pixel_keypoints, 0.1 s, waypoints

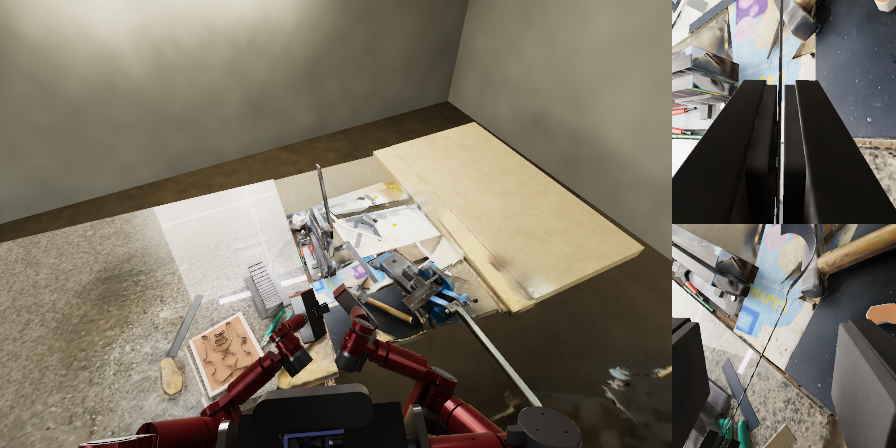R 52 250 1143, -6 -2 100, 66 75 5, 42. L -47 280 1182, 38 -4 93, 31 95 -8, 2. Camera 1230, -4 -68 -73

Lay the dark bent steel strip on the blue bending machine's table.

R514624509510602510519623505 L470637500486626501485620500
